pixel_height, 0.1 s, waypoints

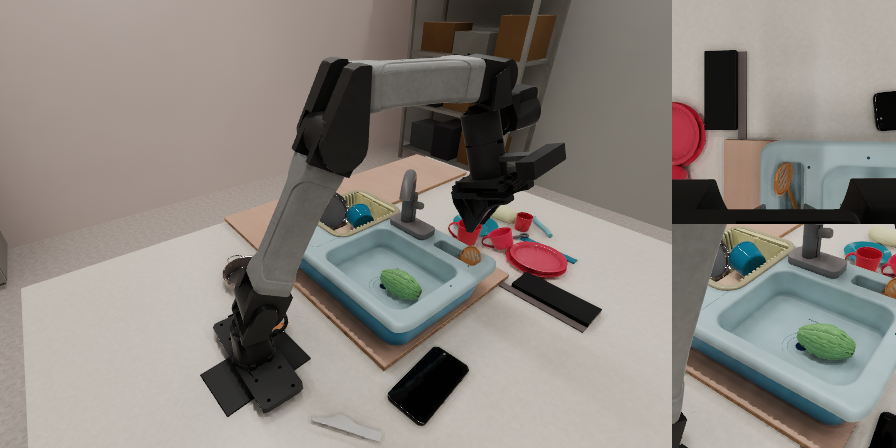R 250 336 568, 28 94 -21, -77 9 -63, 33. Camera 508, 0 51 86, 100 0 0

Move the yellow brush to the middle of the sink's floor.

R471224163501502506499
